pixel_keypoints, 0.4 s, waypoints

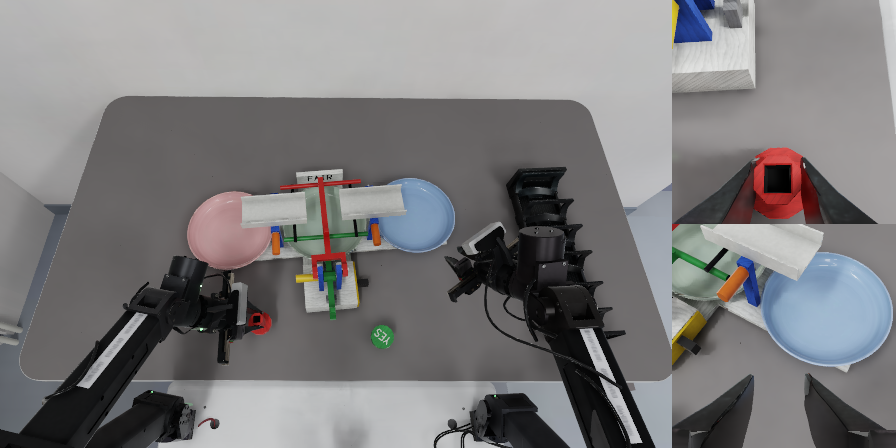R 225 60 755, -43 -19 88, 81 -51 28, 30. L -157 191 806, 63 28 72, 5 91 -40, 23. Camera 896, 1 -43 -90

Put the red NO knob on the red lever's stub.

R664557470585577409610553481 L385637459440645472443630448
